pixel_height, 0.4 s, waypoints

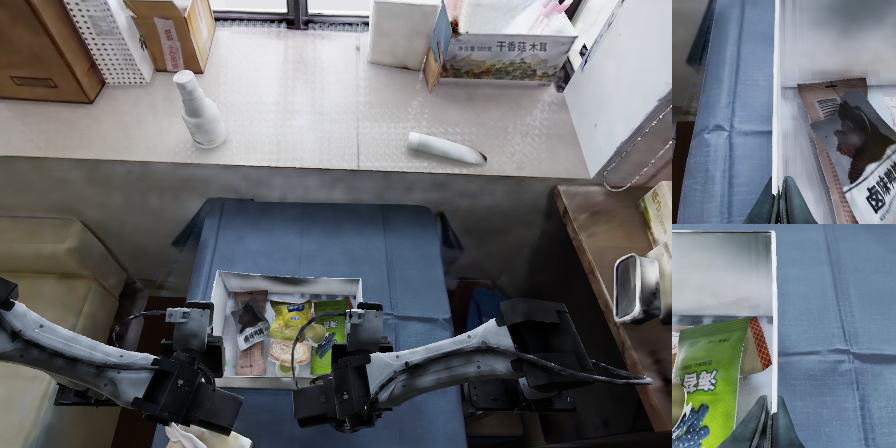R 59 756 230, 4 64 77, 100 -2 -3, 3. L -227 756 229, 1 65 76, 100 2 -3, 4. Camera 739, 1 85 53, 100 -2 0

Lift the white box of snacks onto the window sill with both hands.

R360320010499500501497 L207318011500501499496
